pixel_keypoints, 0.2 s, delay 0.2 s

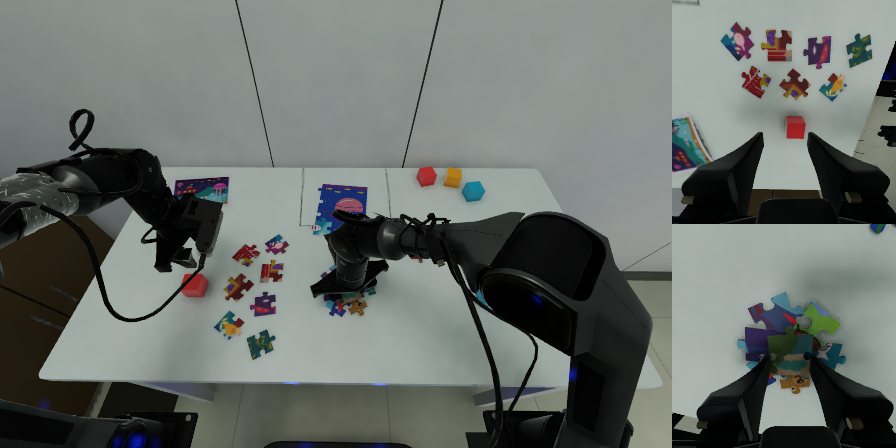R 29 151 637, 0 60 80, 93 -29 22, 51. L -284 53 575, 1 61 79, 2 79 -61, 56. Camera 617, -1 -60 -80

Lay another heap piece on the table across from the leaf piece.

R536569453517616461544601460 L331482500355562503365518497
